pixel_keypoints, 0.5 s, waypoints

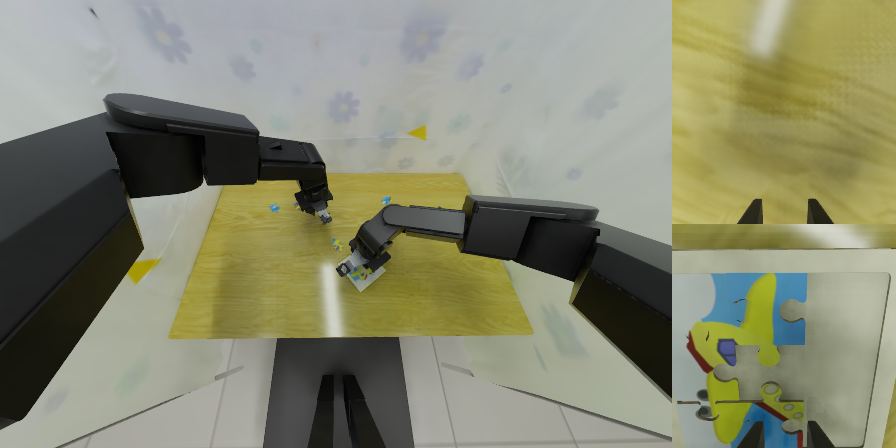R 89 112 580, -1 49 87, -61 -69 39, 17. L -68 -41 640, -1 50 87, -90 38 -23, 18. Base. Camera 596, 1 -49 -87

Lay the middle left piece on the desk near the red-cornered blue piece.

R530545528530574520520557526 L477448500474486498486478502 B500500500
